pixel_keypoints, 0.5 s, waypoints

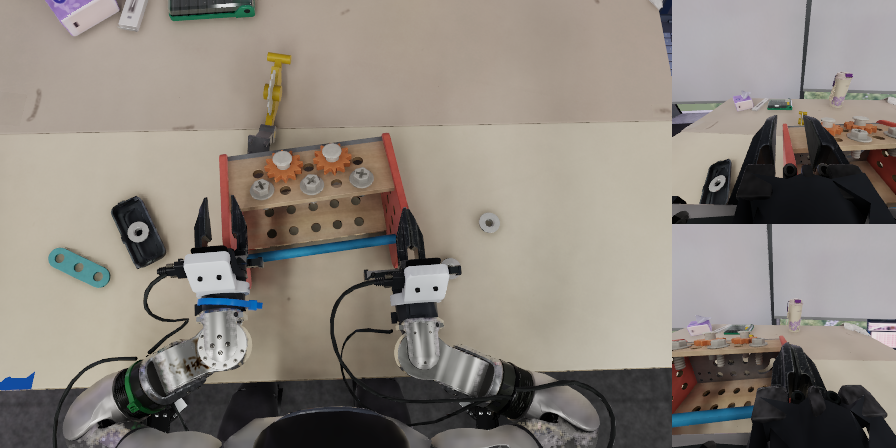R 90 -10 691, -7 -98 20, 100 -7 3, 0. L -142 -22 669, -9 -97 24, 100 -8 3, 29. Camera 847, 1 -26 -97

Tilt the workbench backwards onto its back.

R579637505560496503575494503 L387626504403476497360482496
